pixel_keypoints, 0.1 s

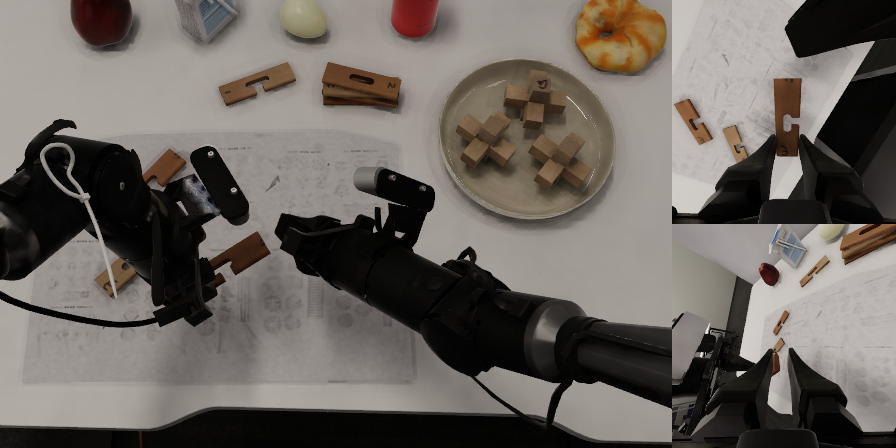R -37 4 764, -67 -33 67, 65 19 74, 17. L -135 54 772, 22 41 89, 49 74 -46, 27. Camera 859, 1 -37 -93

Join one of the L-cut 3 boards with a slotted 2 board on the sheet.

R538576504440500504462509500 L309509500370604503354561497
